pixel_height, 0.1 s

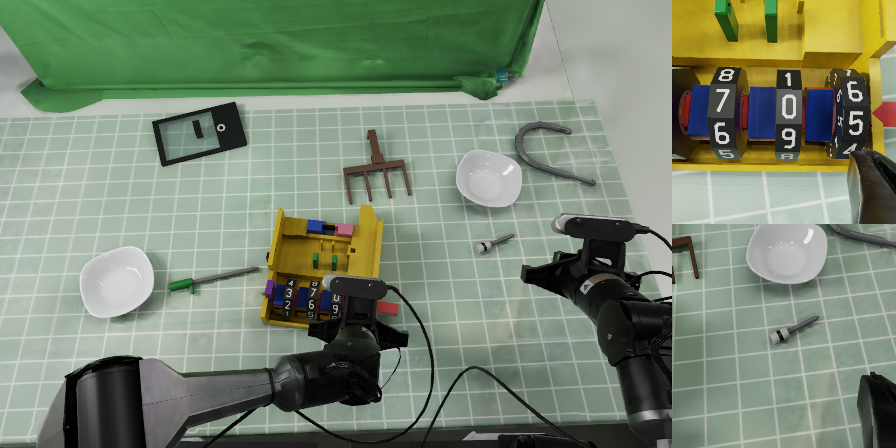R 324 657 262, 7 77 64, 100 -3 -8, 0. L 39 773 206, 6 86 51, 99 0 -12, 0. Camera 860, 0 90 44, 100 0 0

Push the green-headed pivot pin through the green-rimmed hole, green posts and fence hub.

R560260203 L359315090500501500500
